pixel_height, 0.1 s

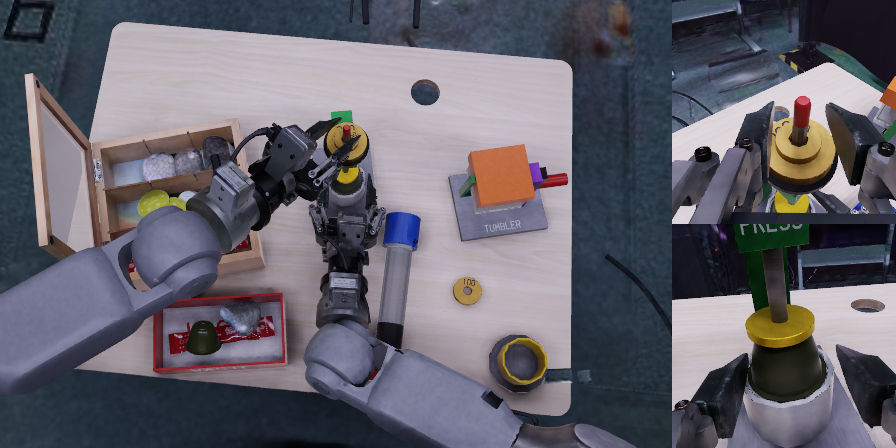R 19 1103 403, 4 25 97, 100 -1 -4, 61. L 12 926 406, 64 37 67, 72 0 -69, 35. Camera 1165, 0 96 29, 100 0 0

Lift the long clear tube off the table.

R347179063500500500501 L345131239500500500501
